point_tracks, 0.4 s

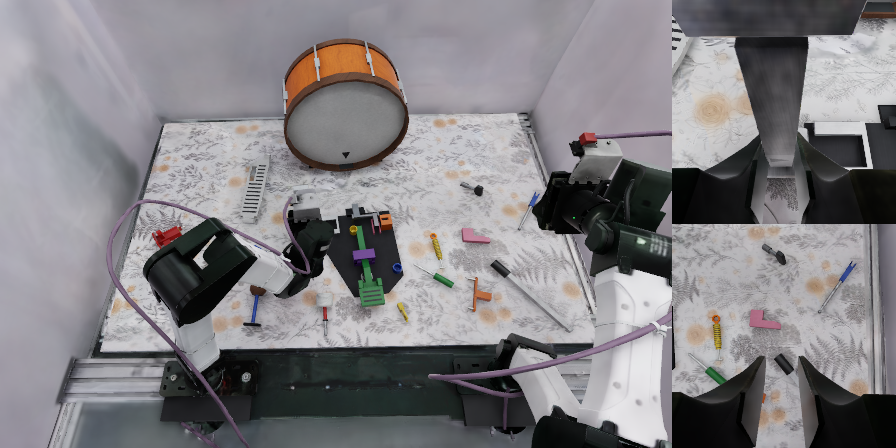R 390 -31 697, 0 -41 91, 100 -2 -1, 25. L -74 -9 939, -11 -67 74, 99 -12 5, 18. Camera 853, -2 -51 -86
0: (585.6, 235.7, 0.588)
1: (534.4, 207.2, 0.697)
2: (558.9, 206.8, 0.697)
10: (309.4, 255.4, 0.851)
11: (314.1, 219.4, 0.940)
12: (298.7, 221.2, 0.938)

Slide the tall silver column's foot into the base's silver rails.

0: (585.5, 235.7, 0.588)
1: (534.3, 207.2, 0.697)
2: (558.8, 206.8, 0.697)
10: (310.0, 257.0, 0.859)
11: (312.1, 221.2, 0.947)
12: (304.2, 222.0, 0.946)
